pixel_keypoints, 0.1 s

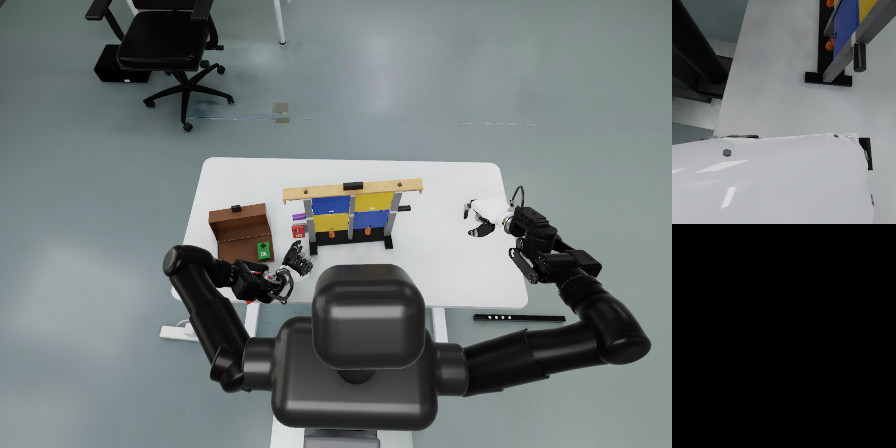R 373 2 1030, -49 42 76, -15 -90 40, 37, tips -54 109 197, -55 181 186, -64 128 153, -84 130 144, -104 131 134. L -118 67 1213, 4 -85 52, 3 52 85, 31, tips 39 125 192, 44 183 195, 56 130 159, 76 134 150, 96 137 141. Camera 1190, -1 -47 -88

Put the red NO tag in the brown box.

R666472500634517498628485502t500500500i500499500 L460578497464533499462521491t500500500i500500500
